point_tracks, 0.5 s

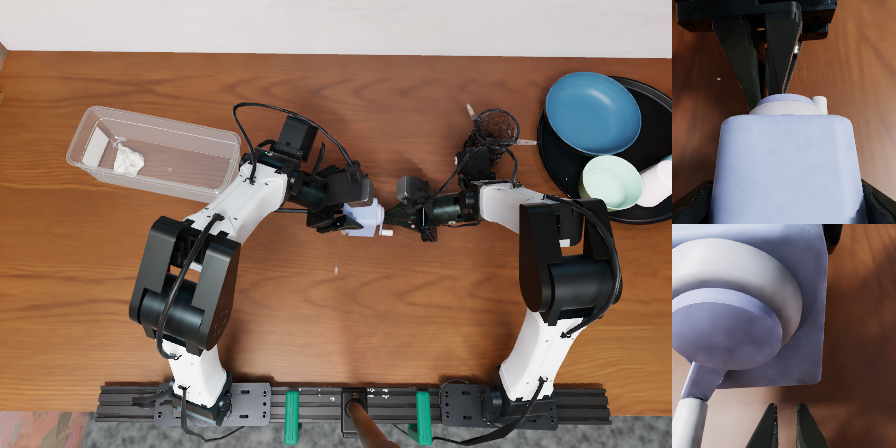R 102 -11 906, -90 13 42, 7 -90 43, 7. L 39 -23 851, 75 28 60, -7 93 -35, 57. Camera 895, 1 -33 -94
0: (449.2, 209.7, 0.856)
1: (387.9, 224.5, 0.900)
2: (388.1, 212.2, 0.912)
10: (306.0, 190.5, 0.779)
11: (356.0, 231.2, 0.838)
12: (358.4, 192.7, 0.865)

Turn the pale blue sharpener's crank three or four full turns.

0: (457.2, 232.5, 0.795)
1: (390.8, 246.4, 0.839)
2: (390.9, 232.6, 0.849)
10: (305.7, 189.4, 0.777)
11: (356.7, 219.4, 0.843)
12: (357.8, 201.2, 0.855)
